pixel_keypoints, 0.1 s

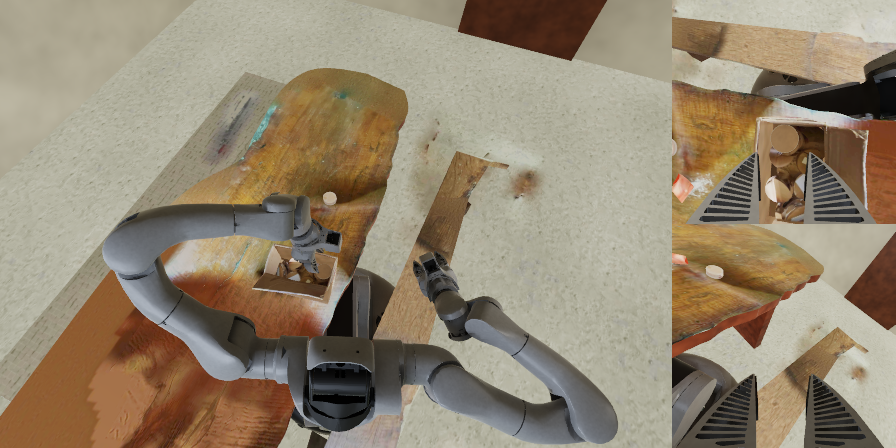R 281 112 1241, 1 -31 95, 89 -43 -15, 59. L -55 107 1171, 13 41 90, -19 90 -39, 54. Camera 1259, 1 -51 -86

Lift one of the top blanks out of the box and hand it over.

R598579500577562501602545499 L465529501469572499473532503
